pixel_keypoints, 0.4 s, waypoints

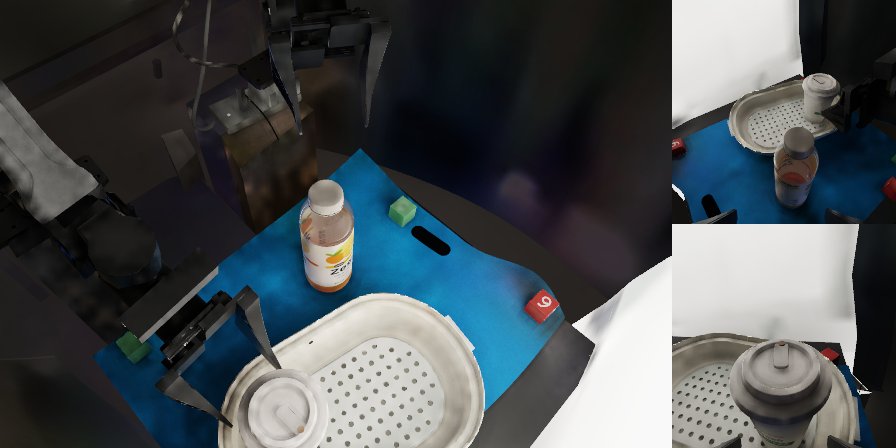R -94 182 579, 73 67 -10, -65 65 -40, 74. L -4 -122 621, 14 99 -9, -99 13 -9, 74. Camera 670, 0 -54 -84

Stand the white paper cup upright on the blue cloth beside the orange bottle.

R371683507475748511417847510 L483200500459352500534338500
